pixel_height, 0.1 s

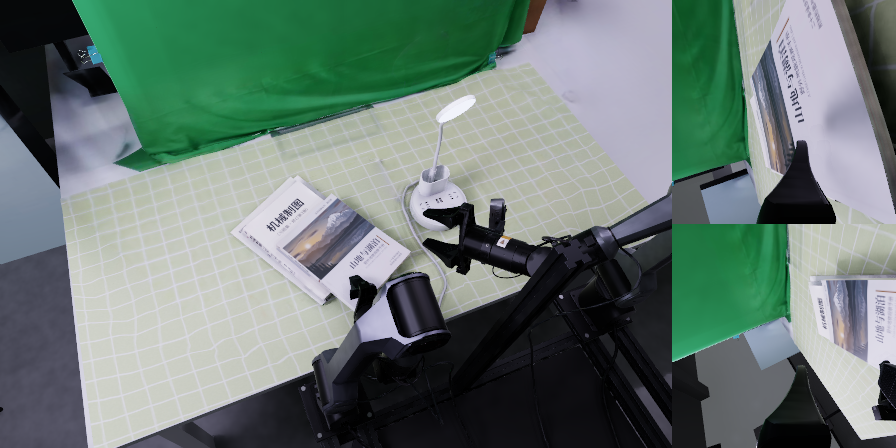R 180 828 486, -78 34 53, 9 89 -44, 62. L 46 998 431, -27 46 85, 12 89 -44, 55. Camera 1040, 0 86 51, 100 0 0

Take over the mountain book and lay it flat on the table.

R430228214501500500499 L358291051503500500473
